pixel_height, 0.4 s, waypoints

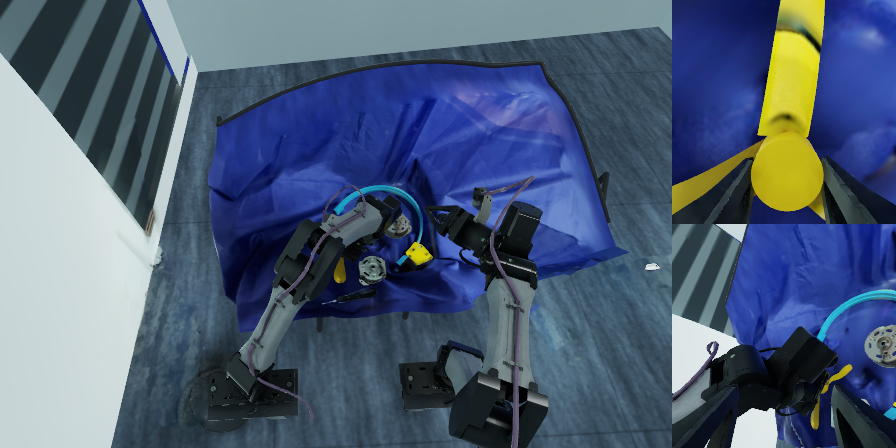R 220 710 442, -61 32 72, 61 78 16, 58. L 11 962 489, -41 89 18, 43 2 90, 40. Camera 992, -1 86 51, 100 1 0

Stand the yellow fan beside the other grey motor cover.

R437215282500500500501 L342247033500500500516
